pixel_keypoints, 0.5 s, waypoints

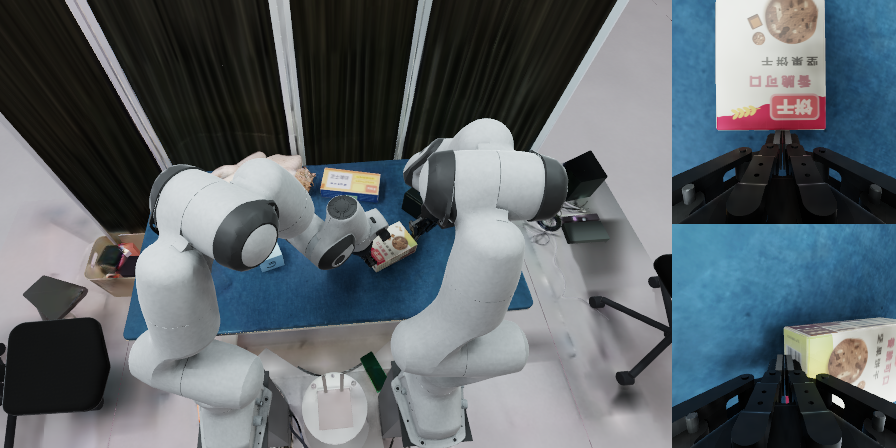R 249 39 1247, -34 67 66, -81 15 -57, 1. L 92 100 1189, 24 42 87, 49 73 -48, 1. Camera 1105, -1 -54 -84

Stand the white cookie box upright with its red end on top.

R599479500581518498579519502 L528514474540536478537531475
